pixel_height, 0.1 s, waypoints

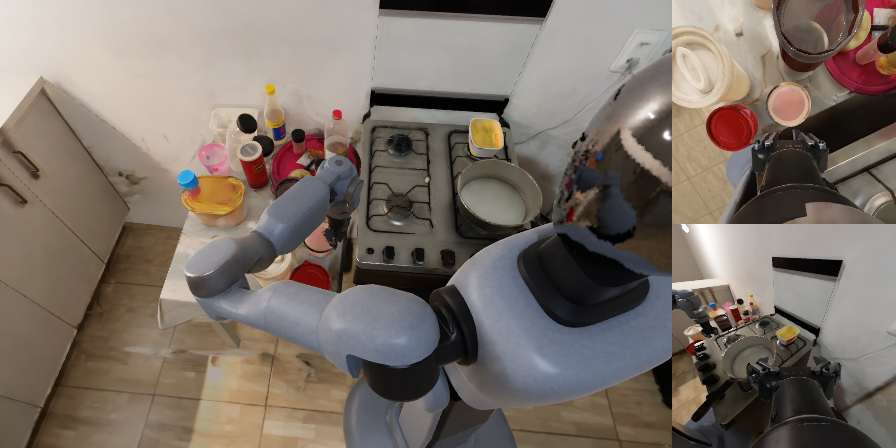R 618 730 653, -54 59 60, 74 -1 67, 102. L 4 1033 568, 0 100 0, 53 0 85, 28. Camera 1113, 0 85 52, 100 0 0

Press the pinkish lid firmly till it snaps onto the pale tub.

L338245070501501499501
